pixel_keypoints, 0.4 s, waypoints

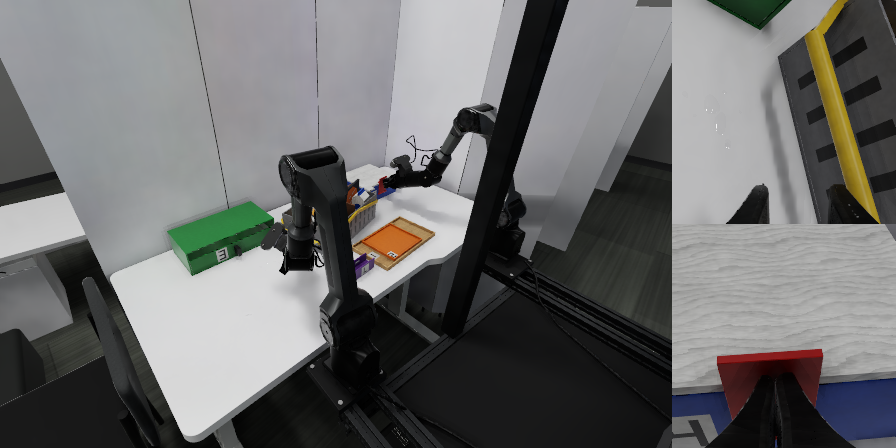R 197 -166 1319, -56 -4 83, 79 -33 51, 0. L -112 67 970, -14 -4 99, 58 -81 5, 22. Camera 662, 0 -84 -54

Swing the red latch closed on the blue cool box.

R573434499549438499553436499 L462541503465527502458541503
